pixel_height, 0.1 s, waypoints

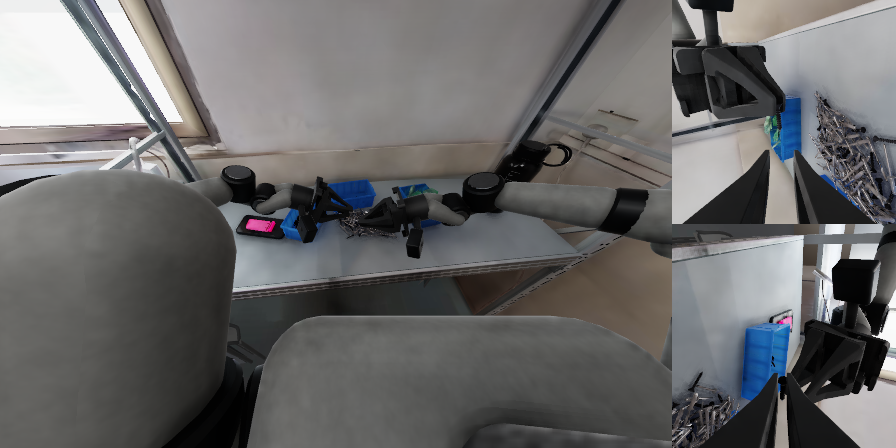R 65 311 307, -94 35 1, -35 -94 -1, 6. L 26 306 339, 94 35 1, -35 94 0, 17. Base. Camera 430, 0 72 69, 100 0 0

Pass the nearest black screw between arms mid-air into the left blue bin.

R364222119499500500495 L356216115500501499499 B500500500
